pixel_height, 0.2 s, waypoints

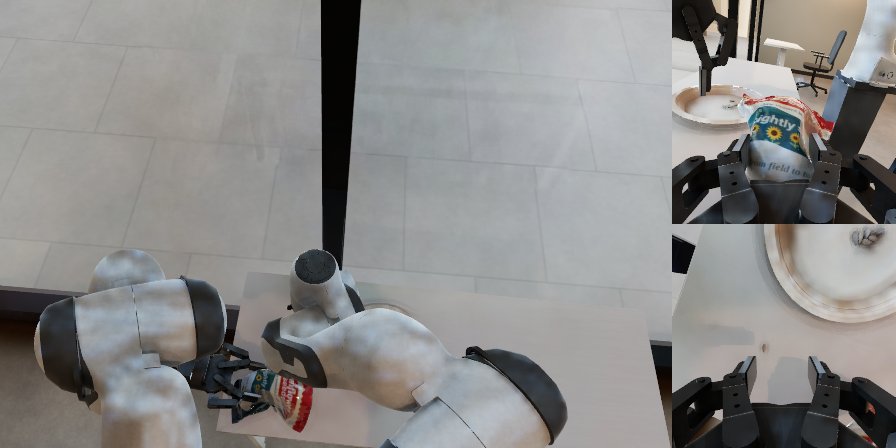R -32 1129 375, -4 100 2, 38 3 -93, 47. L -145 1137 252, 97 21 -14, -11 -17 -98, 52. Camera 1240, 2 87 49, 100 -2 0

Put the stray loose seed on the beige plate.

R308321088498511496501 L257381106503499497460
